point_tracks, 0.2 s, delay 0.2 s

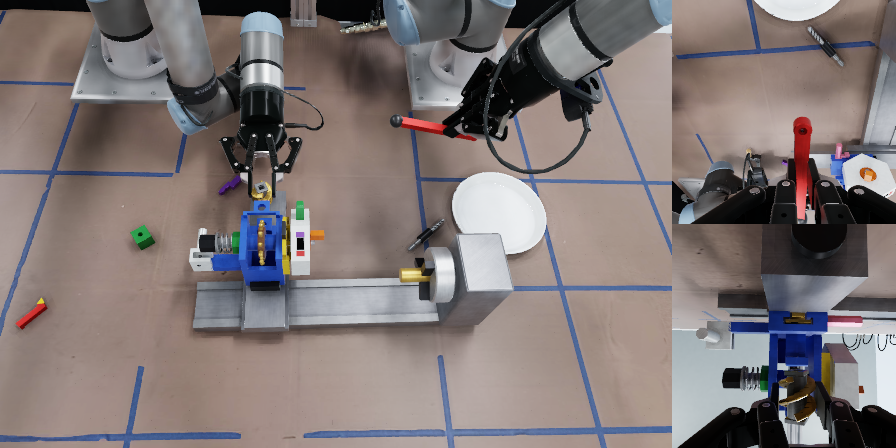R -122 -57 785, 4 97 -25, 100 -2 10, 35. L 172 -143 698, -52 33 79, -7 90 -43, 12. Camera 792, 5 -49 -87
0: (262.2, 123.3, 0.815)
1: (245.4, 189.7, 0.782)
2: (278.8, 189.5, 0.788)
10: (520.4, 79.9, 0.603)
11: (453.4, 135.3, 0.691)
12: (452.7, 117.8, 0.705)

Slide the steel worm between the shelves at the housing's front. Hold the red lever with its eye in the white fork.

0: (263.1, 126.8, 0.812)
1: (257.0, 193.5, 0.781)
2: (269.5, 193.3, 0.783)
10: (520.6, 79.3, 0.602)
11: (453.4, 131.7, 0.693)
12: (452.9, 120.6, 0.701)
